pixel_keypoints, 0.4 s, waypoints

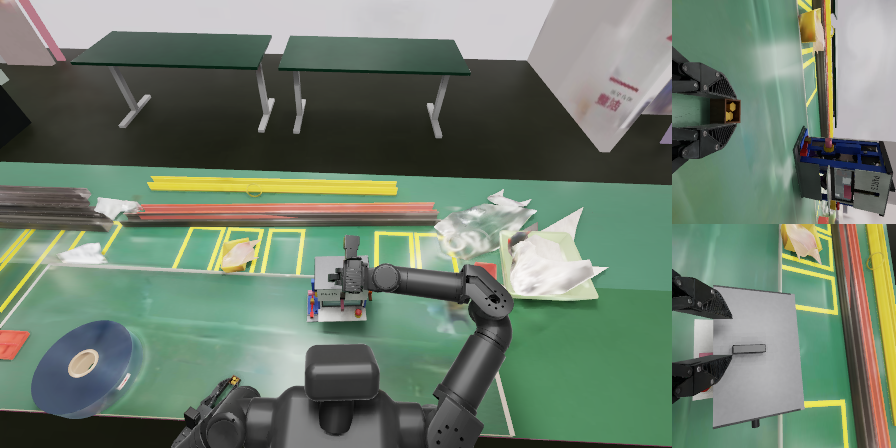R 20 196 1116, -17 21 96, 98 10 15, 45. L -391 603 1184, 42 -49 76, 90 33 -28, 32. Camera 1324, 1 -64 -77

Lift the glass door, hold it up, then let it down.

R518596500495595487513602499 L377779483402735487393730485
